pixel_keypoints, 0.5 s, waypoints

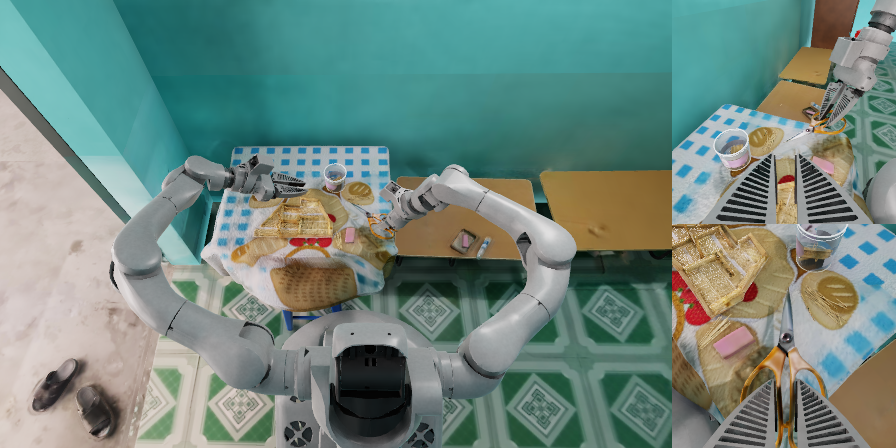R 158 -5 1385, -31 24 92, 64 -66 38, 21. L -107 -113 1280, 78 5 62, 33 81 -48, 21. Camera 1502, -2 -51 -86

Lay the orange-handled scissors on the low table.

R592484512577494521582491512 L433440500468456498464437502
